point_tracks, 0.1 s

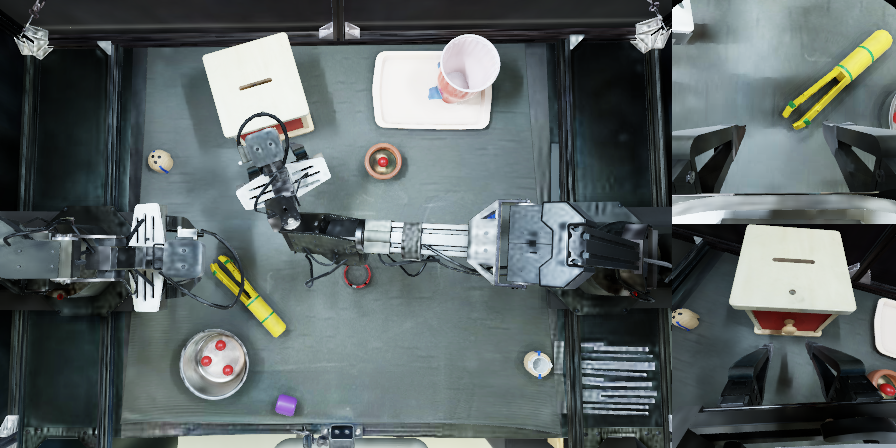R -105 -128 794, -23 -66 71, 93 -36 -2, 48. L -227 52 719, 43 6 90, 2 100 -8, 63. Camera 849, -1 -8 -100
0: (287.6, 193.5, 0.708)
1: (259.2, 159.1, 0.795)
2: (294.9, 145.4, 0.793)
10: (132.4, 256.8, 0.611)
11: (194.7, 282.3, 0.716)
12: (195.1, 230.9, 0.722)

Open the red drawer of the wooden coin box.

0: (282.4, 187.3, 0.702)
1: (254.3, 151.2, 0.786)
2: (291.1, 139.1, 0.786)
10: (132.5, 256.8, 0.611)
11: (194.8, 282.3, 0.716)
12: (195.1, 230.9, 0.722)
